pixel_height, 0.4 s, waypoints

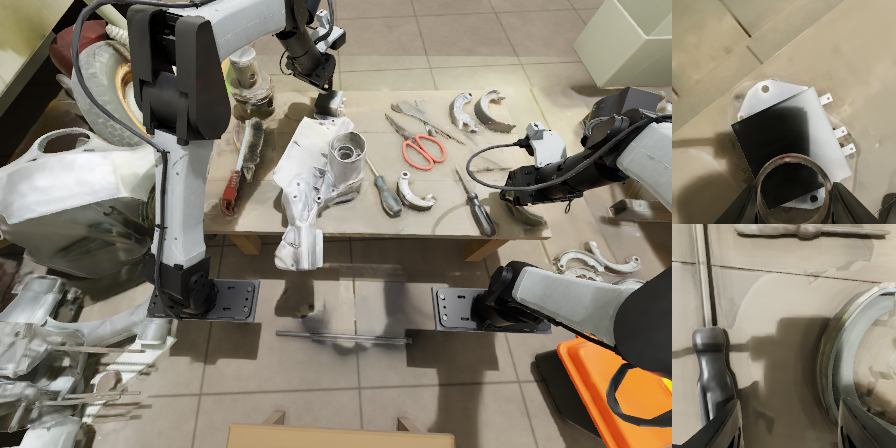R 356 479 295, -4 94 33, 99 0 11, 48. L -42 463 607, 27 90 34, 80 -1 -60, 36. Camera 551, -2 90 43, 100 2 0

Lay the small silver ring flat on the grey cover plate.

R522192056500513499499 L327087072501500499464
